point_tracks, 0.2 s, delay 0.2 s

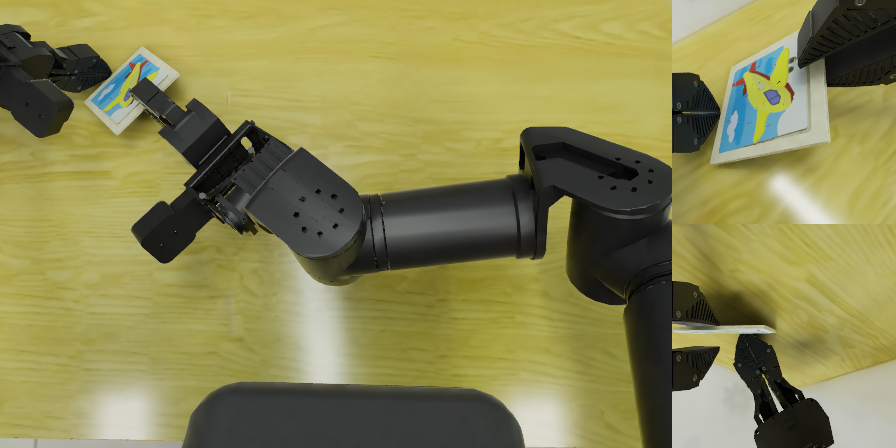R -231 -155 829, -60 -46 65, -41 -53 -75, 20. L -318 -208 897, 35 -21 91, -58 72 39, 0. Camera 857, -2 -17 -99
0: (193.3, 135.0, 0.751)
1: (158.5, 108.9, 0.844)
2: (138.7, 87.5, 0.814)
10: (28.6, 68.3, 0.788)
11: (94.4, 74.7, 0.901)
12: (101.1, 62.6, 0.894)

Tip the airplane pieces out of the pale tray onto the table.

0: (198.2, 141.8, 0.757)
1: (158.6, 110.5, 0.844)
2: (147.3, 98.5, 0.827)
10: (28.3, 68.7, 0.788)
11: (94.2, 75.1, 0.901)
12: (100.9, 63.0, 0.893)
